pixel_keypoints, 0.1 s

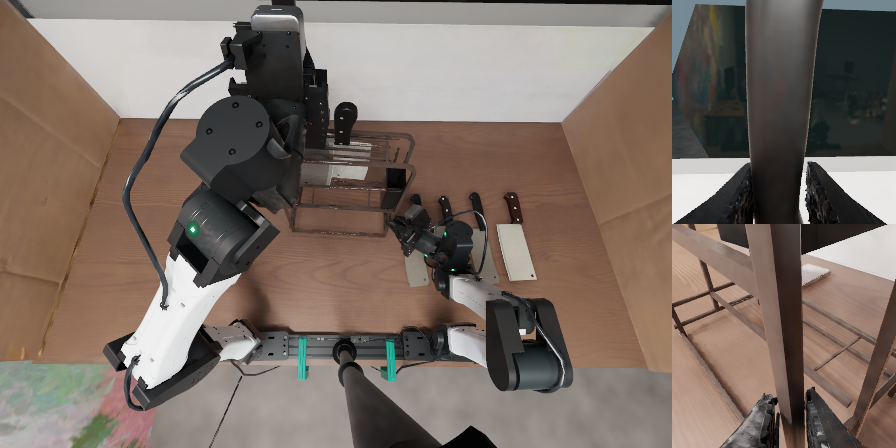R 149 -9 825, -72 -50 48, 67 -69 29, 11. L -54 -214 359, 7 -97 22, 100 7 -3, 27. Camera 895, 1 -38 -93

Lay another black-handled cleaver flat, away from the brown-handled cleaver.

R594530500553499502558491498 L430367492452229496435228495
